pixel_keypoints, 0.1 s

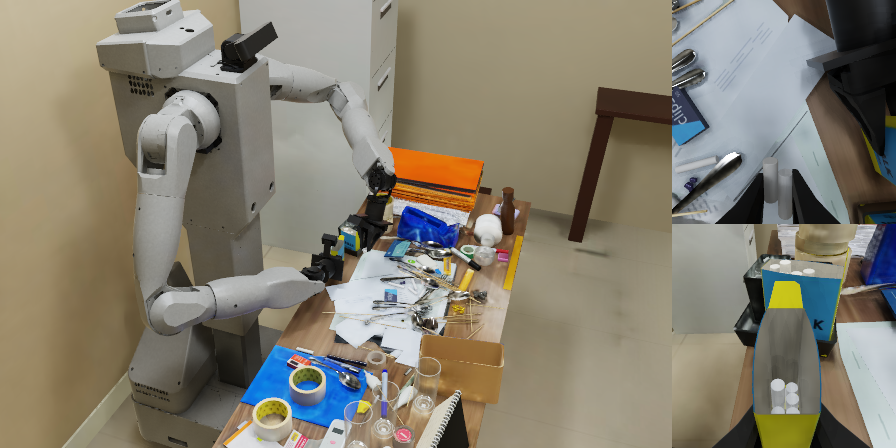R 1 109 2092, 33 -27 91, 94 19 -28, 25. L 92 70 2010, -21 95 23, -78 -30 55, 17. Camera 1310, 0 -83 -56

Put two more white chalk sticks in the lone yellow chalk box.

R487570500495549499506554501 L529471515517526510525529514
